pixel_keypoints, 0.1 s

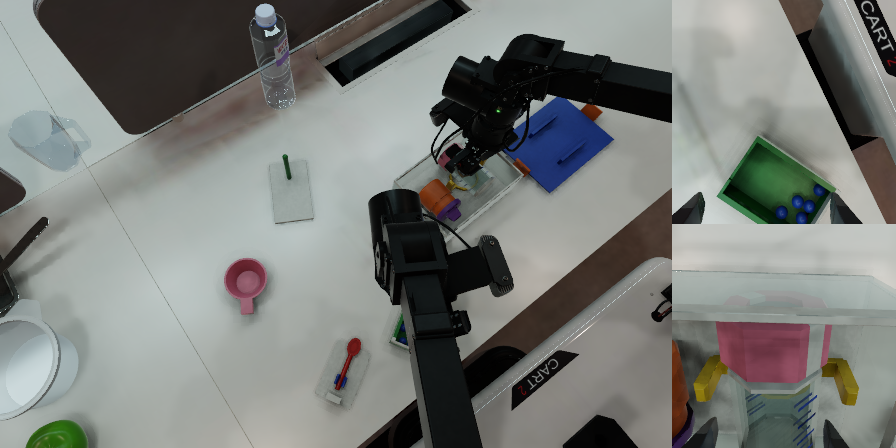R 247 -108 803, 2 40 92, 78 -58 23, 52. L 157 104 639, 49 30 82, 18 89 -43, 61. Camera 772, 0 -37 -93

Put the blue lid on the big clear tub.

R677320441637403449669373447 L582584501618651499601567502
